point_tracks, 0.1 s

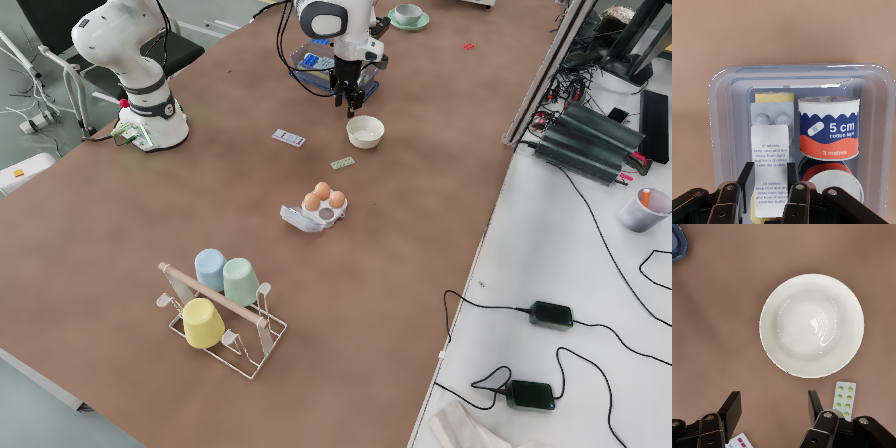R 25 -345 1159, -4 61 79, 57 67 -48, 61. L 62 -570 1374, -6 58 81, -49 69 -53, 30. Camera 848, 4 -59 -81
0: (346.9, 72.9, 1.064)
1: (336.8, 102.5, 1.179)
2: (352.2, 116.6, 1.140)
10: (356.8, 31.4, 1.277)
11: (350.0, 67.8, 1.361)
12: (356.6, 61.1, 1.388)

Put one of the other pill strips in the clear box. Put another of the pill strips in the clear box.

0: (344.1, 81.2, 1.032)
1: (334.6, 109.6, 1.149)
2: (349.1, 125.5, 1.109)
10: (356.2, 31.1, 1.275)
11: (352.0, 65.9, 1.367)
12: (354.6, 63.2, 1.378)
